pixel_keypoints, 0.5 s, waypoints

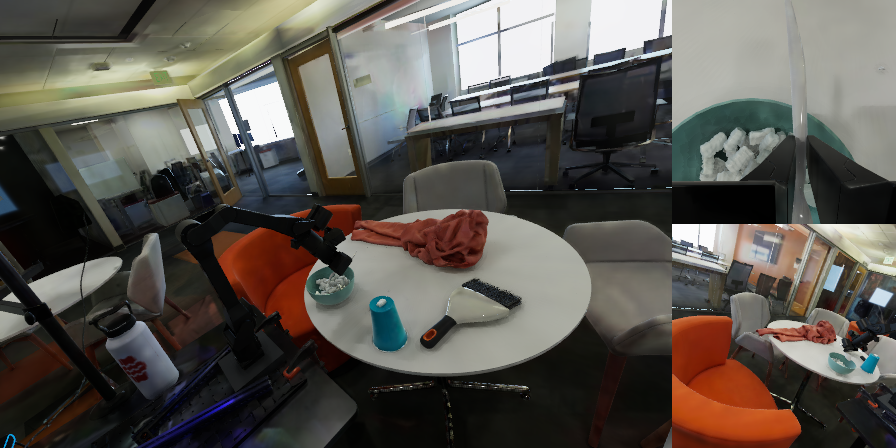R 21 139 914, 61 55 57, 52 26 -81, 4. Camera 589, -25 -89 -38

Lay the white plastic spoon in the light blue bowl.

R473548489498568487500572496
